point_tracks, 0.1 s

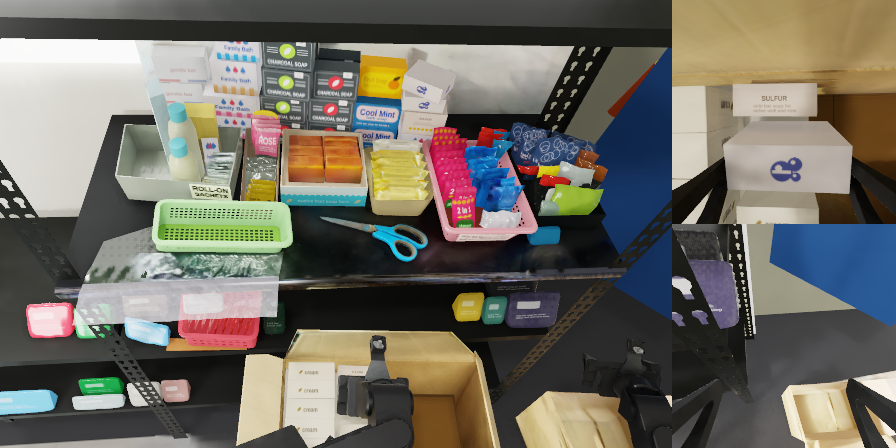R 610 304 1056, 12 -30 95, 99 4 -12, 99. L 60 327 917, -14 24 96, 99 8 12, 84. Base. Camera 726, 6 -62 -78
0: (634.8, 394.4, 0.943)
1: (581.2, 358.0, 1.063)
2: (637.9, 362.0, 1.049)
10: (380.8, 399.7, 0.802)
11: (393.0, 393.7, 0.924)
12: (340.3, 391.7, 0.911)
base: (0.000, 0.000, 0.000)

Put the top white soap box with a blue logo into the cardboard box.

0: (634.7, 394.4, 0.943)
1: (581.1, 358.1, 1.063)
2: (637.8, 362.0, 1.049)
10: (380.6, 399.7, 0.807)
11: (382.5, 393.4, 0.926)
12: (350.6, 392.2, 0.919)
base: (0.000, 0.000, -0.001)
